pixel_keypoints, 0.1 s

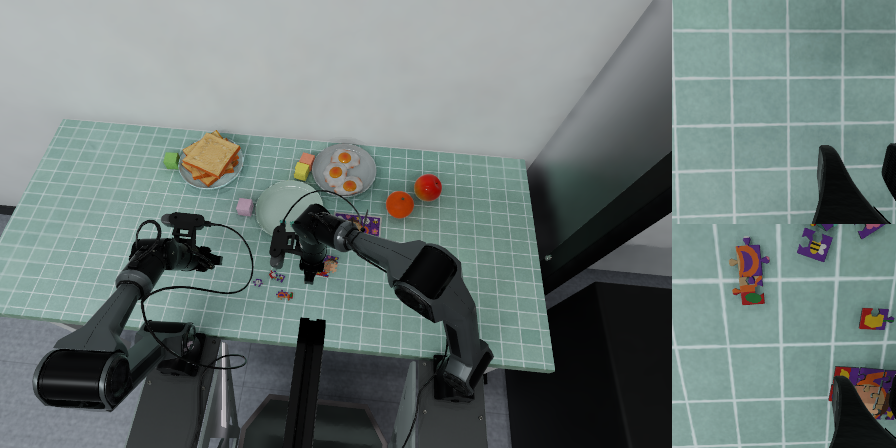R -55 96 992, -4 45 89, 11 -89 45, 26. L -320 81 964, 2 13 99, 99 10 -3, 29. Camera 979, 2 -46 -89

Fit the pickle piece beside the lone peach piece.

R451558490453603488456571492 L345547500376553500354550500
